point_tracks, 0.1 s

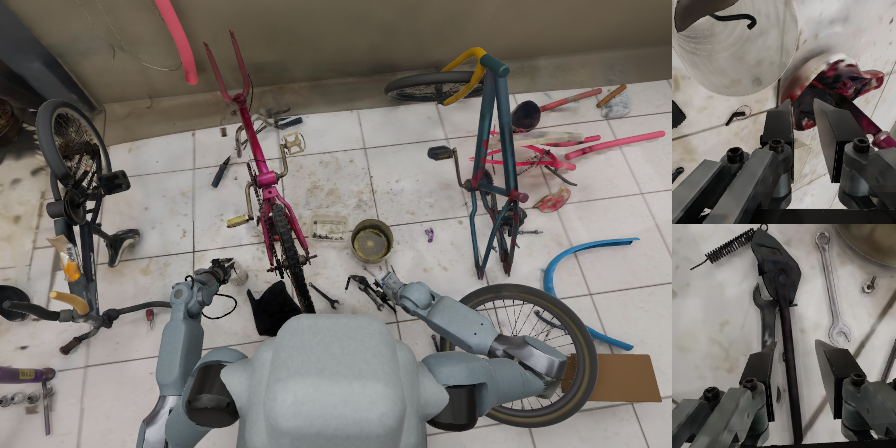R 167 249 1366, -25 8 97, 72 -66 24, 26. L -372 132 1280, 14 -25 96, -21 -95 -22, 15. Camera 1463, 0 -34 -94
0: (392.1, 292.2, 1.250)
1: (375.4, 293.2, 1.360)
2: (383.7, 284.8, 1.372)
10: (217.1, 273.8, 1.165)
11: (231.1, 256.2, 1.276)
12: (233.8, 265.4, 1.284)

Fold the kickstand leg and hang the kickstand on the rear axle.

0: (389.7, 293.8, 1.277)
1: (373.6, 294.7, 1.387)
2: (381.7, 286.4, 1.398)
10: (217.1, 273.7, 1.165)
11: (231.1, 256.2, 1.276)
12: (233.8, 265.3, 1.284)
